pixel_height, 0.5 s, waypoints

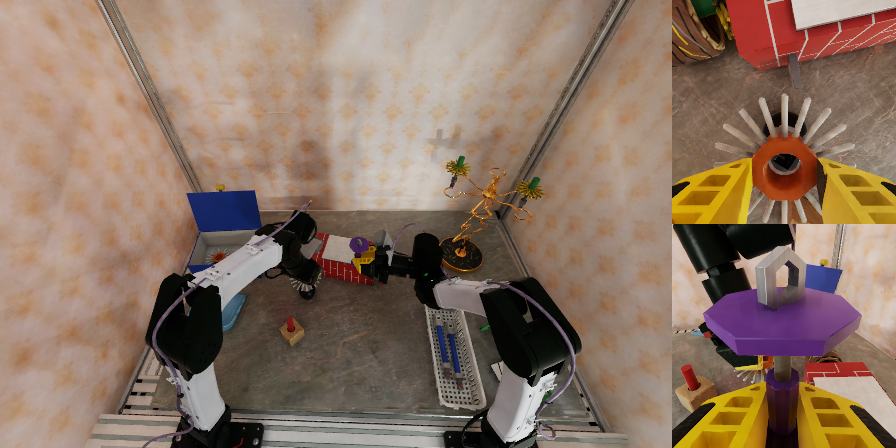R 51 627 469, -96 8 28, 28 0 96, 16. L -100 704 470, 13 95 28, 90 0 -43, 39. Camera 823, -1 72 69, 100 1 0

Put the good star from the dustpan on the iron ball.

R358258196500500500484 L305278104495500502489
